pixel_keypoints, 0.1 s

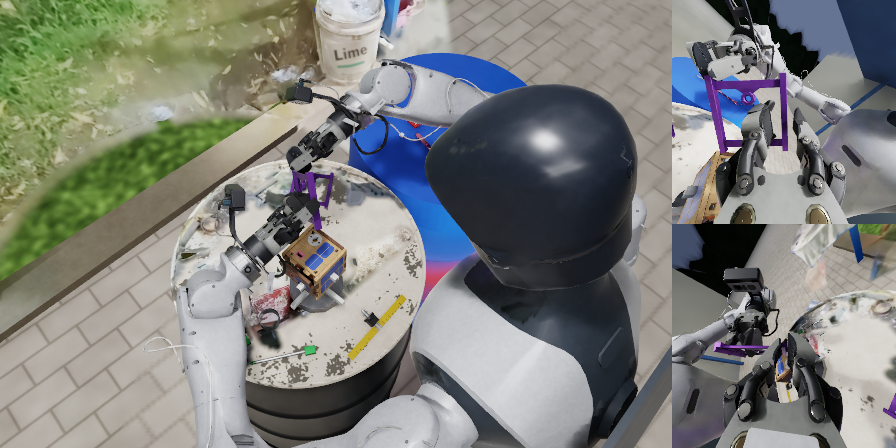R -82 -114 1114, -73 67 -13, -34 -19 92, 8. L -48 -38 1041, 73 -68 13, 34 19 -92, 23. Camera 1192, 0 -52 -86

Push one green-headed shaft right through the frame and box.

R503355500459415503458413496 L418548498470484496462478500
